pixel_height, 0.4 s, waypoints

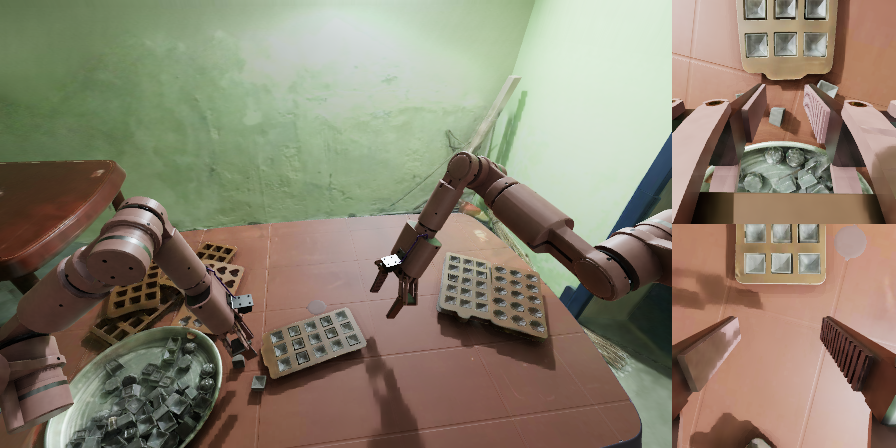R 100 550 473, -38 92 -14, -36 0 93, 69. L -173 549 369, 23 97 9, 35 0 -94, 34. Base. Camera 618, 0 58 81, 100 0 0

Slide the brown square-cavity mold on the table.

R379309047500500500501 L247349056500500500501 B500500500
